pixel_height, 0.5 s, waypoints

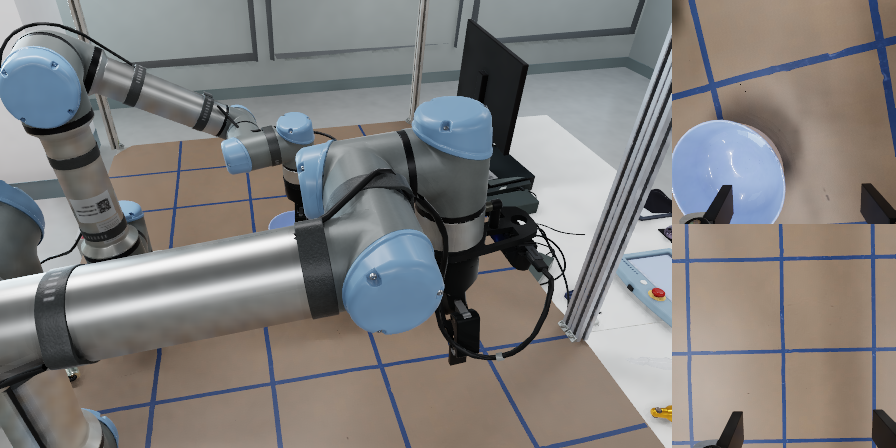R 142 520 458, 10 100 1, 19 -1 -98, 88. L -81 763 1038, 2 98 21, 0 21 -98, 88. Camera 915, 0 59 81, 100 0 0

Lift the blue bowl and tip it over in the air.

L292232118506505502500
